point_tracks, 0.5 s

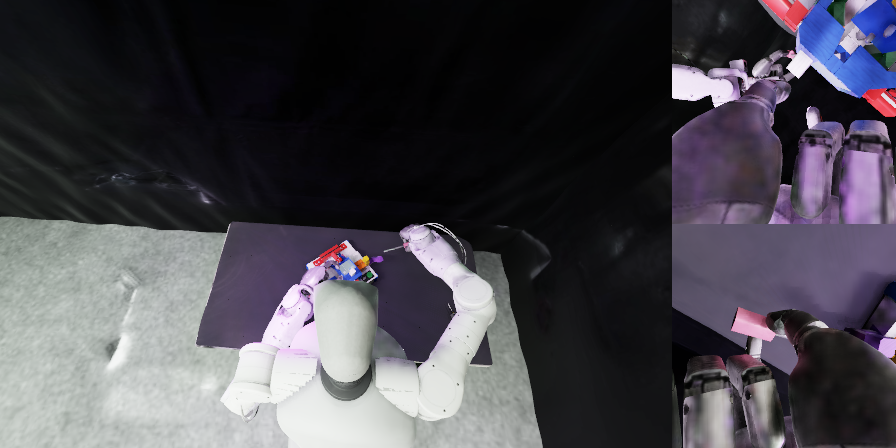R 313 97 1396, 8 56 83, -2 83 -56, 13, tips -35 -86 194, -35 -109 197, -18 -75 99, 1 -78 91, 19 -87 80. L 12 195 1254, 82 4 58, -30 -82 48, 30, tips -44 77 197, -42 114 197, -17 75 101, 3 76 93, 21 82 84. Camera 1324, 2 -53 -85
0: (409.1, 231.2, 1.297)
1: (405.8, 242.5, 1.405)
2: (406.6, 248.9, 1.387)
3: (-0.035, -0.086, 0.194)
4: (-0.035, -0.109, 0.197)
5: (-0.018, -0.075, 0.099)
6: (0.001, -0.078, 0.091)
7: (0.019, -0.087, 0.080)
10: (313.2, 274.4, 1.185)
11: (337.1, 267.2, 1.266)
12: (340.9, 278.4, 1.242)
13: (-0.044, 0.077, 0.197)
14: (-0.042, 0.114, 0.197)
15: (-0.017, 0.075, 0.101)
16: (0.003, 0.076, 0.093)
17: (0.021, 0.082, 0.084)

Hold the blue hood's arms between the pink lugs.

0: (411.8, 237.5, 1.302)
1: (408.1, 247.1, 1.413)
2: (408.8, 253.0, 1.398)
3: (-0.035, -0.085, 0.195)
4: (-0.035, -0.110, 0.197)
10: (313.3, 274.4, 1.185)
11: (337.0, 266.9, 1.267)
12: (341.0, 278.7, 1.241)
